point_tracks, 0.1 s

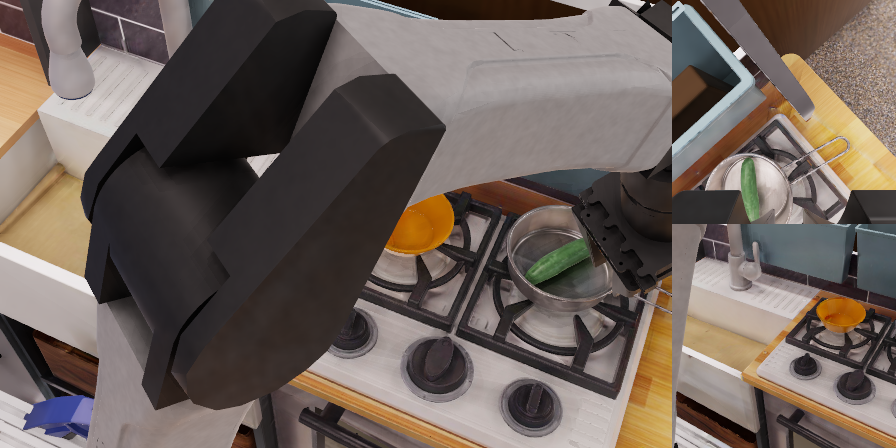R 208 37 634, 32 33 89, 40 80 -44, 24. Camera 613, 0 -60 -80
0: (605.5, 219.3, 0.527)
1: (594.8, 248.9, 0.644)
2: (626.9, 297.0, 0.624)

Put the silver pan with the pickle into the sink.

0: (605.2, 220.9, 0.526)
1: (592.2, 249.9, 0.643)
2: (624.8, 299.0, 0.623)
